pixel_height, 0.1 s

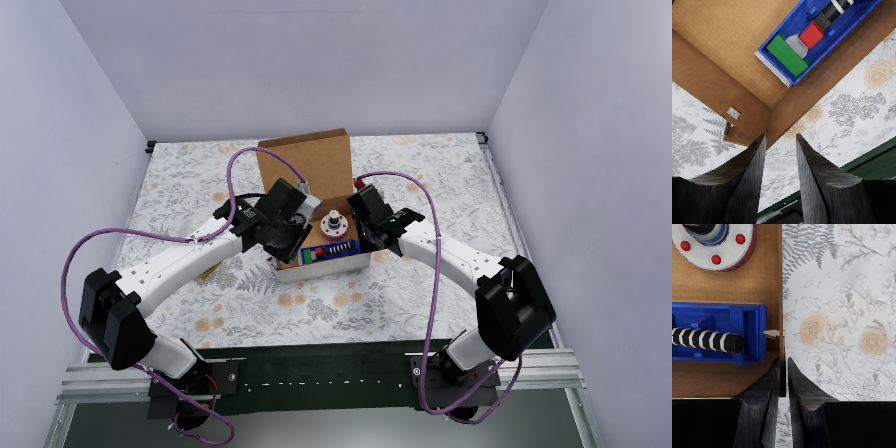R 79 811 447, -12 83 55, 98 0 21, 5. L -114 768 393, 26 90 35, 82 0 -58, 23. Camera 913, 0 85 53, 100 1 0

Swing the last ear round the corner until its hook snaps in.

R369242102500500500495 L277251151507447499501
